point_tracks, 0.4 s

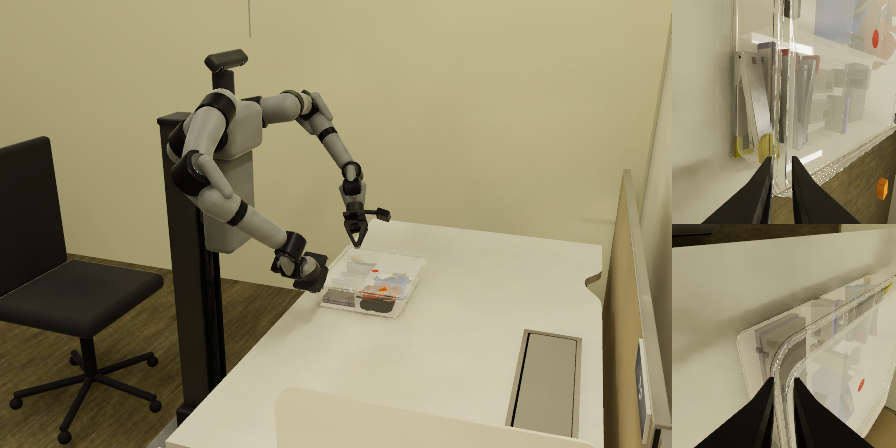R -42 160 1821, 27 44 86, 31 -88 35, 12. L 64 62 2086, 3 89 -45, -19 -44 -88, 12. Camera 850, 0 -94 -34
0: (306.4, 266.7, 1.718)
1: (318.4, 289.3, 1.815)
2: (322.3, 278.4, 1.826)
10: (355.1, 209.7, 2.140)
11: (356.1, 242.0, 2.072)
12: (357.8, 246.3, 2.100)

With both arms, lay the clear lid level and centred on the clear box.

0: (302.8, 264.1, 1.707)
1: (313.9, 288.7, 1.804)
2: (319.4, 273.4, 1.819)
10: (354.6, 205.1, 2.148)
11: (355.2, 236.7, 2.076)
12: (357.3, 242.3, 2.113)
